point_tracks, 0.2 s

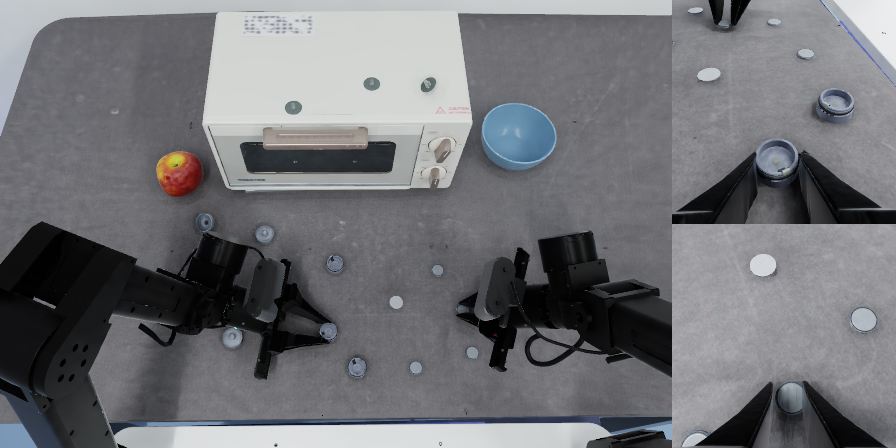R 192 124 786, -58 15 80, 35 -84 41, 18. L -20 154 780, 90 31 30, -16 89 -44, 26. Camera 779, -1 -44 -90
0: (540.1, 306.9, 0.690)
1: (464.1, 321.0, 0.778)
2: (470.5, 297.3, 0.794)
10: (243.0, 308.7, 0.744)
11: (319.4, 345.7, 0.770)
12: (324.7, 314.8, 0.790)

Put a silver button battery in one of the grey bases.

0: (538.4, 304.8, 0.687)
1: (460.2, 317.7, 0.772)
2: (465.6, 296.1, 0.786)
10: (242.9, 309.4, 0.745)
11: (319.2, 344.3, 0.774)
12: (323.7, 317.1, 0.792)
